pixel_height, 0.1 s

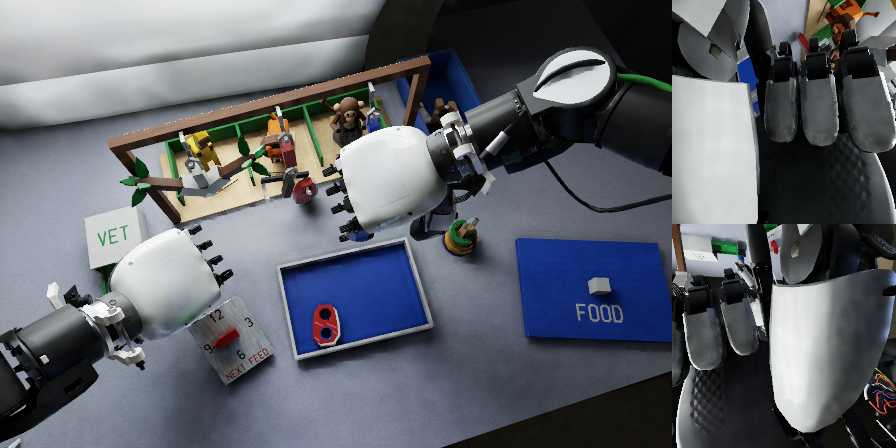R 64 522 200, 1 97 -26, 100 1 6, 42, tips 22 108 81, 26 43 89, 23 74 8, 41 72 -2, 58 70 -13. L -203 567 140, 2 100 -2, 72 0 69, 7, tips 34 -88 67, 35 -59 73, 15 -76 6, 30 -74 -6, 46 -72 -18. Camera 636, 0 93 37, 100 0 0

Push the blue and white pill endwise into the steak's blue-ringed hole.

R390231113500500500499t500500500i500500500 L194291078502512501493t500500500r500500500
